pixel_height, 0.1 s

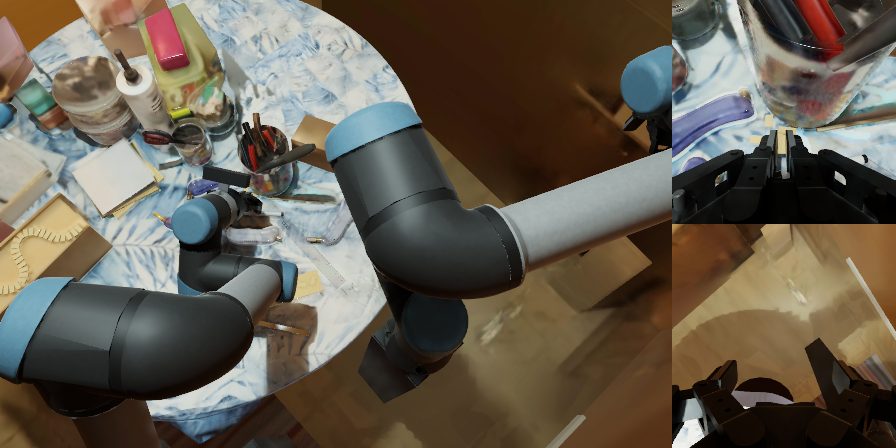R 521 768 446, 0 100 0, 4 0 -100, 85. L -211 1057 491, 14 82 55, 97 0 -24, 8. Camera 1106, 0 93 37, 100 0 0

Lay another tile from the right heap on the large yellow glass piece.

R637150338 L244196053501500500492
